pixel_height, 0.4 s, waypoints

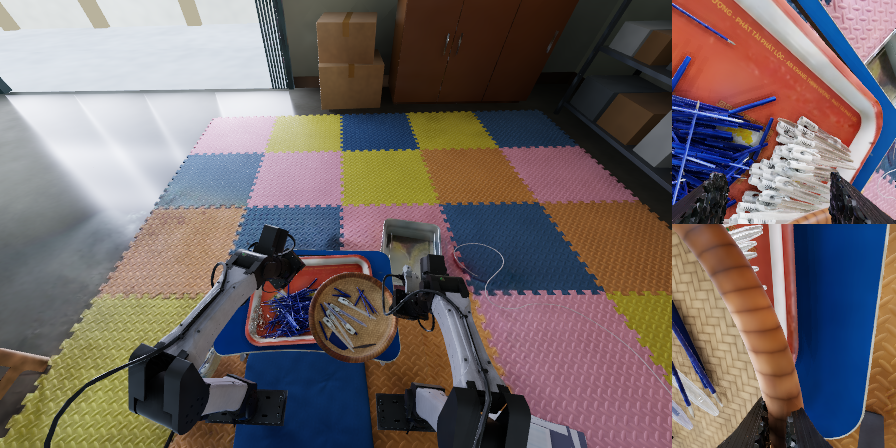R 152 738 280, -40 90 19, 91 42 -4, 9. L -139 694 388, 25 87 42, 69 -47 55, 51. Camera 862, -2 77 64, 100 2 0

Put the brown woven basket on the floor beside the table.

R393310125500500500491 L299302159516563507501
